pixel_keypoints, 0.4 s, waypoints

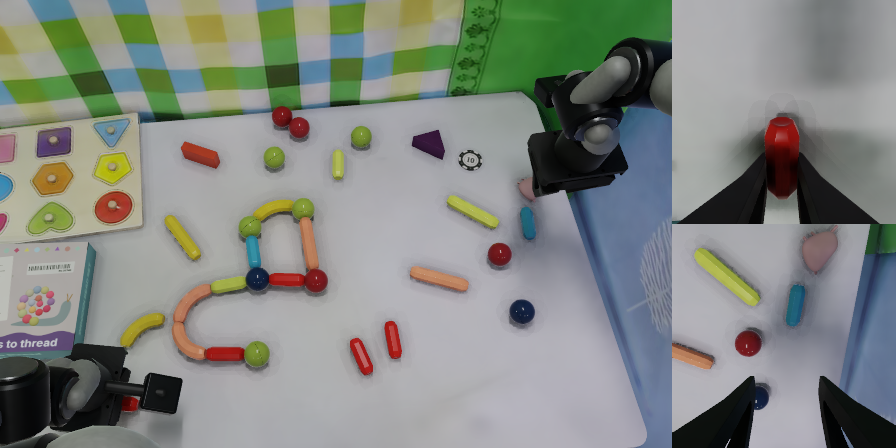R 285 -49 788, 0 40 92, 99 -14 6, 40. L -292 234 790, 1 46 89, -9 88 -46, 17. Camera 830, 0 -46 -89

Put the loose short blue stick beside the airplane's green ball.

R739396589686467575731466572 L234719452269772461275735458
